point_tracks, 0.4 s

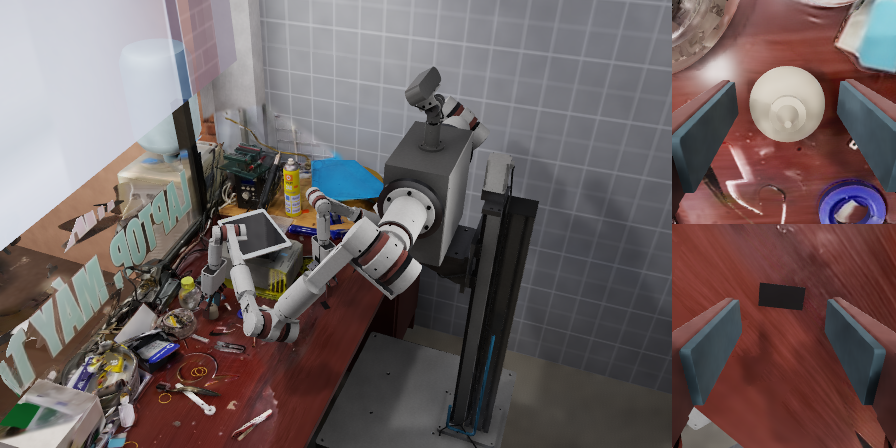R -38 210 2003, 0 82 57, -54 -48 69, 49. L -397 272 1983, -17 77 61, 38 -52 76, 58. Base. Camera 1375, 0 -83 -56
0: (323.9, 259.9, 1.935)
1: (330.0, 295.3, 1.979)
2: (318.8, 283.5, 2.027)
10: (213.3, 282.5, 1.910)
11: (217.9, 302.0, 2.013)
12: (204.9, 317.2, 1.954)
base: (0.000, 0.000, 0.000)

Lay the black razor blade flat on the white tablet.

0: (323.9, 259.8, 1.935)
1: (330.2, 295.3, 1.979)
2: (318.6, 283.4, 2.027)
10: (213.8, 273.8, 1.889)
11: (218.7, 294.0, 1.991)
12: (205.3, 309.2, 1.931)
base: (0.000, 0.000, -0.001)
